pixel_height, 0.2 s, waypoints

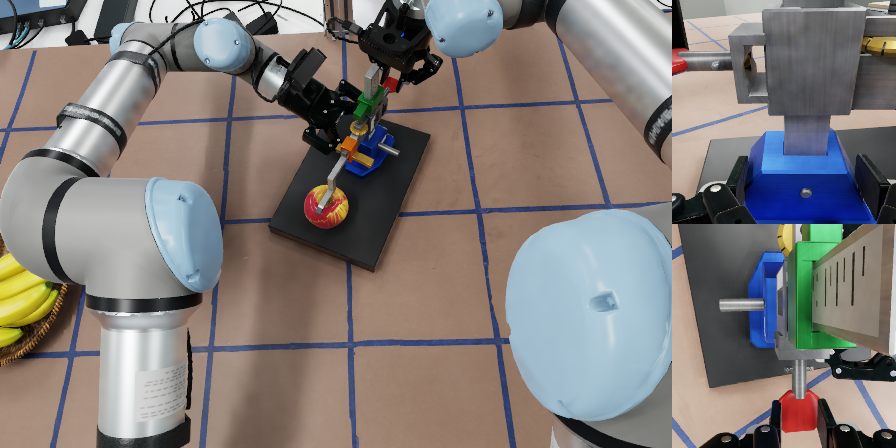R 64 649 566, -13 99 5, -85 -14 51, 28. L 19 729 503, 82 31 -48, -51 -1 -86, 75. Camera 808, -5 91 41, 100 5 0

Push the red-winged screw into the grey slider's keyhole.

R392082159500500500472 L367138079500500500460
